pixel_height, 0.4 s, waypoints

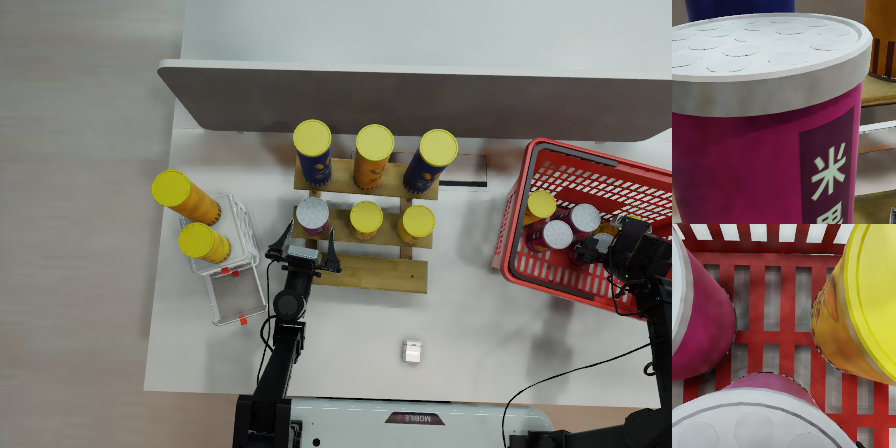R 627 986 128, 14 87 46, 96 0 -29, 67. L -61 913 160, 21 6 98, 98 0 -21, 87. Camera 1079, -1 98 19, 100 1 0

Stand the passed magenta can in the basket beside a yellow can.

R598249088500500500459 L314218160501500500501
